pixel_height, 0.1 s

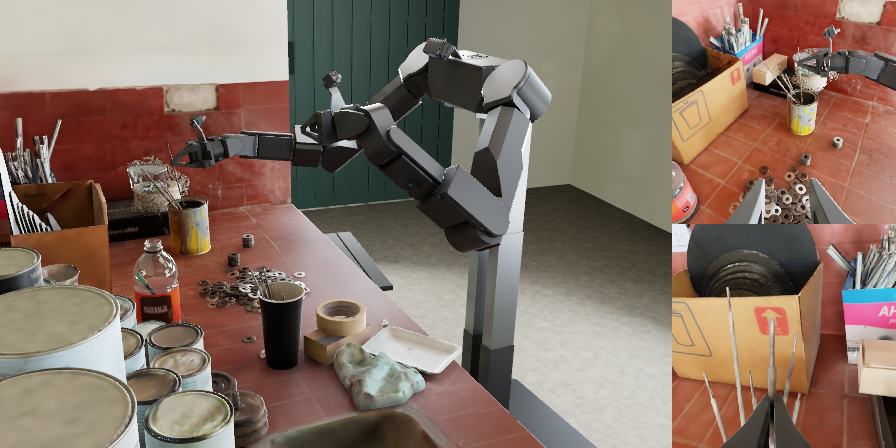R -433 544 1978, -79 13 -60, -59 11 80, 3. L -56 361 1578, -74 24 63, 65 0 76, 24. Base. Camera 792, 0 34 94, 100 0 0

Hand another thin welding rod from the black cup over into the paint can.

R175167234500500498497 L309129431500500500499
